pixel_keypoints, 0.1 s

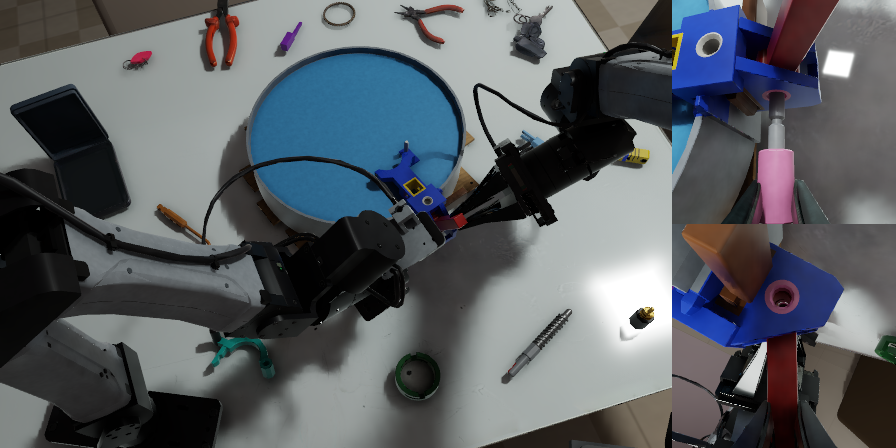R 152 -10 713, -82 49 29, 53 85 7, 13. L 73 36 747, 53 -19 83, 57 80 -19, 15. Camera 737, -7 -47 -88

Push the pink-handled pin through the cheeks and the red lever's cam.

R721409500623477501631498499 L510582500565553502555534498
